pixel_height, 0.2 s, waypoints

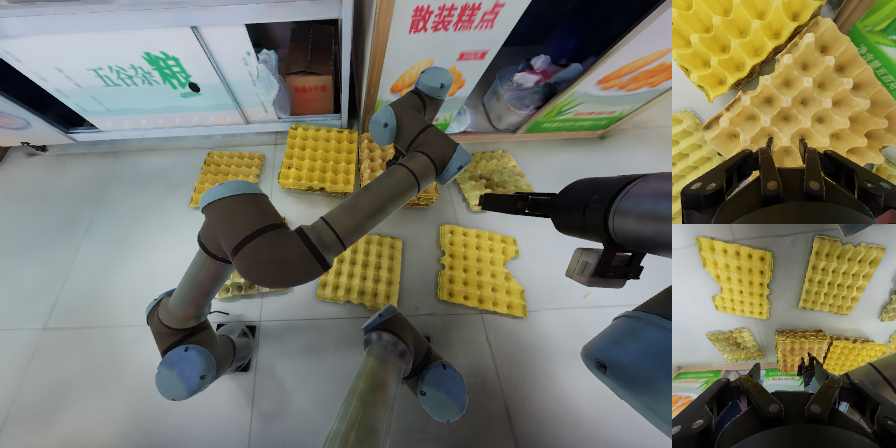R 310 325 157, 4 86 50, -100 1 5, 87. L 208 599 425, 0 100 0, 70 0 71, 44. Camera 759, -2 94 33, 100 2 0

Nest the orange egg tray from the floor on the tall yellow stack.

R505201434500500500501 L397166175500500500501
